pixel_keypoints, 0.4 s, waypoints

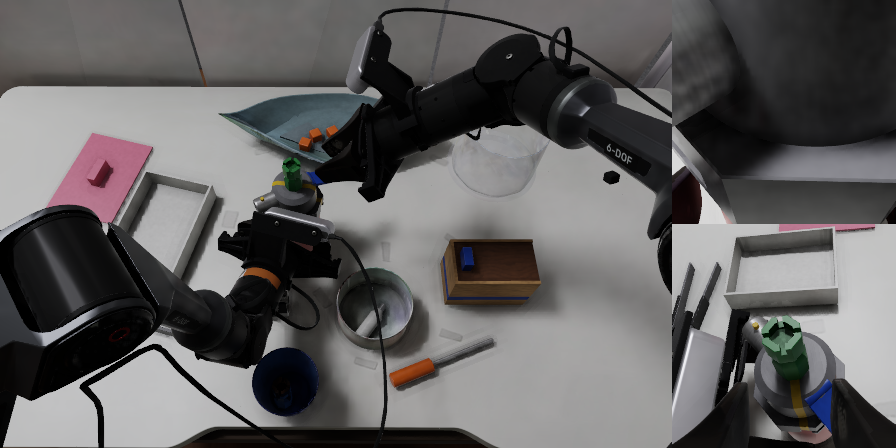R -6 -75 612, -78 26 57, 18 -77 61, 35. L -57 0 748, 24 -55 80, 96 22 -14, 77. Camera 706, 0 -48 -88

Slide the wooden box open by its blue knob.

R640450456551492527587460517 L429584485495514484422486485
